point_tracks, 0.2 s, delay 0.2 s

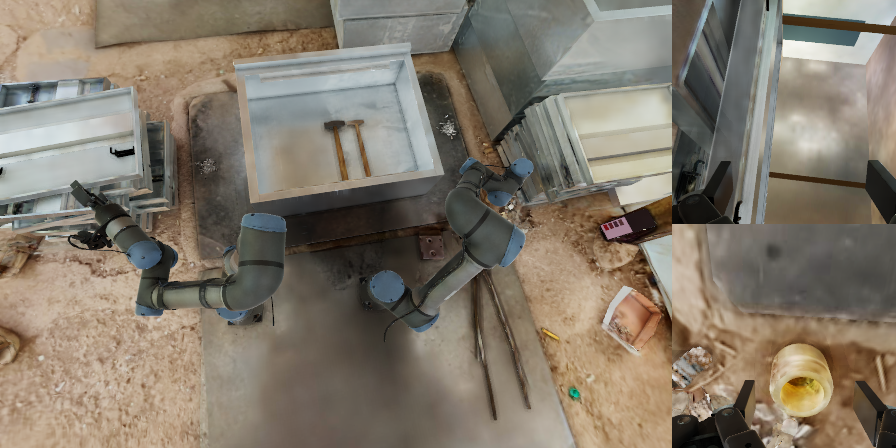R 744 -133 1487, 12 27 96, -22 -93 29, 68. L -747 -105 945, -73 -64 23, -6 -28 -96, 88. Camera 1374, 5 -31 -95
0: (503.7, 186.1, 1.372)
1: (497.2, 204.4, 1.474)
2: (490.4, 187.4, 1.500)
10: (109.3, 214.1, 0.917)
11: (71.0, 181.6, 0.893)
12: (100.5, 195.3, 0.996)

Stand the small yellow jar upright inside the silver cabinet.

0: (502.1, 187.9, 1.390)
1: (495.6, 205.5, 1.492)
2: (489.2, 189.5, 1.517)
